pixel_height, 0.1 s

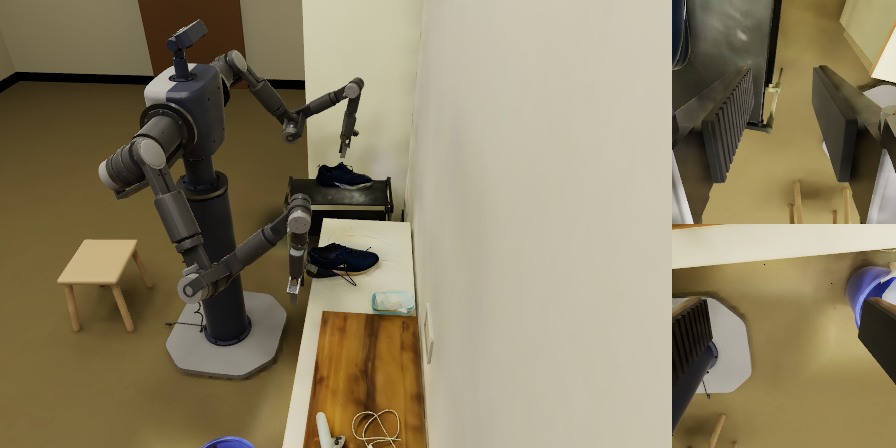R -117 1068 1115, -7 100 2, -17 1 -98, 74. L 29 1090 2065, -18 98 5, 13 7 -99, 32. Camera 1331, 0 59 81, 100 0 0

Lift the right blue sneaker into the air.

R297295263 L343152251501499500502
